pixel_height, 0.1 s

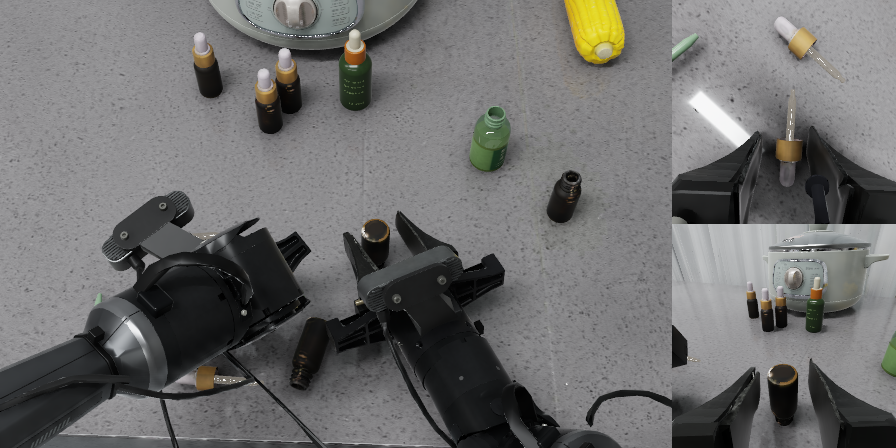R 20 640 368, -39 16 91, 92 -1 40, 37. L -112 673 323, -22 91 36, 75 -7 65, 34. Camera 690, -2 86 51, 100 2 0

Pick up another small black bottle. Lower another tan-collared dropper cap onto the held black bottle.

R379237051500500500491 L221306017500501500491
